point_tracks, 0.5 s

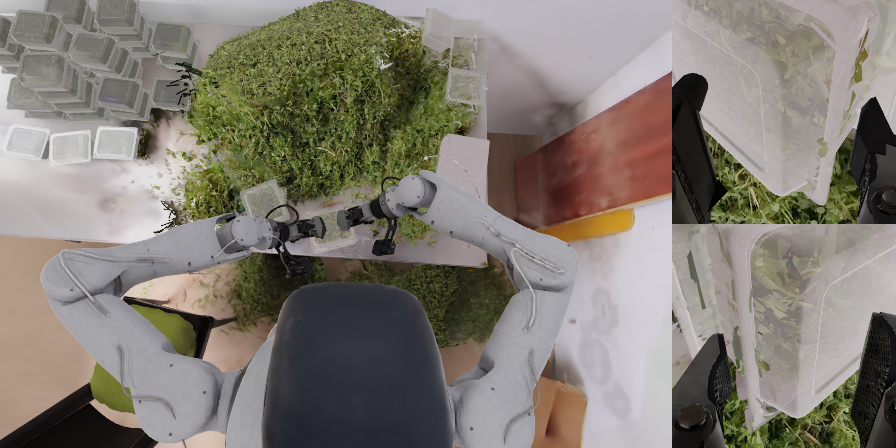R 31 -4 1038, -68 30 66, -69 4 -73, 56. L -61 19 1034, 69 -3 72, -68 30 67, 57. Camera 1135, -1 -19 -98
0: (379.2, 208.4, 0.958)
1: (355.6, 222.0, 1.065)
2: (337.8, 222.9, 1.010)
10: (280.3, 232.8, 0.948)
11: (305.8, 234.6, 1.060)
12: (323.3, 226.7, 1.008)

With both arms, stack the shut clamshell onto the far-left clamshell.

0: (391.8, 202.4, 0.927)
1: (366.5, 216.9, 1.035)
2: (348.3, 217.6, 0.979)
10: (266.8, 233.6, 0.914)
11: (294.4, 235.4, 1.027)
12: (312.2, 227.2, 0.975)
